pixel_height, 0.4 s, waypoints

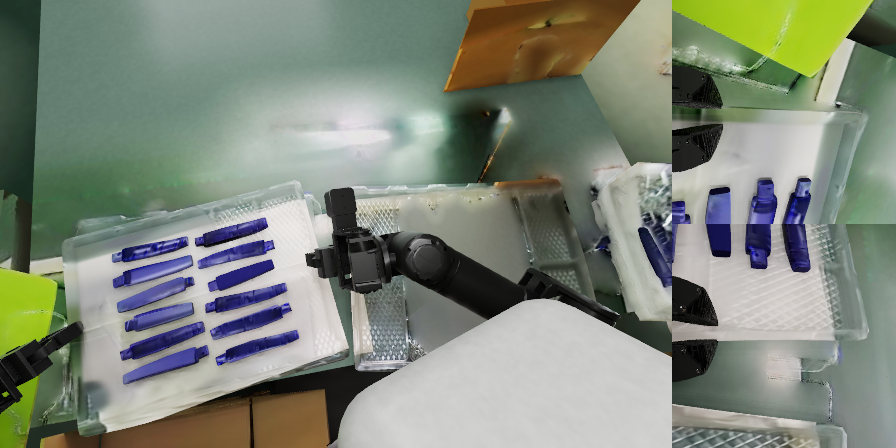R -42 803 231, -34 89 30, 93 26 26, 12. L -546 803 76, 1 84 54, 90 -25 36, 14. Camera 859, 0 93 36, 100 0 0

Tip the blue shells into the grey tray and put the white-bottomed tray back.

R335246069500500504488 L110305063503506496486
